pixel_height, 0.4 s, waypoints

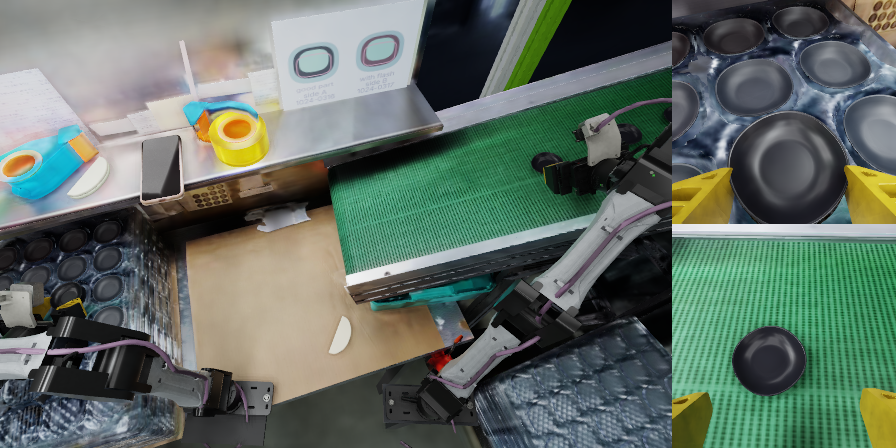R 464 557 481, -3 59 81, 94 -25 22, 78. L -565 700 247, 3 49 87, 100 -1 -3, 57. Camera 927, -1 85 52, 100 2 0

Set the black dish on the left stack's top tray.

R573164368499500501501 L062304227500500500521
